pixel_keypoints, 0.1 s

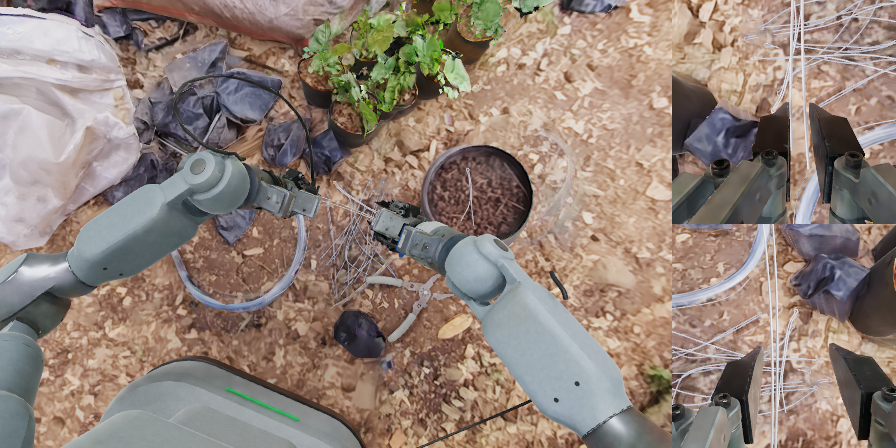R 77 -22 946, -45 -30 84, 37 -92 -13, 39. L -40 -53 971, 48 3 88, -33 93 15, 11. Camera 1190, 0 -12 -99

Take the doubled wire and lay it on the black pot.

R569513499529508500540462498 L449454500480468499484455501
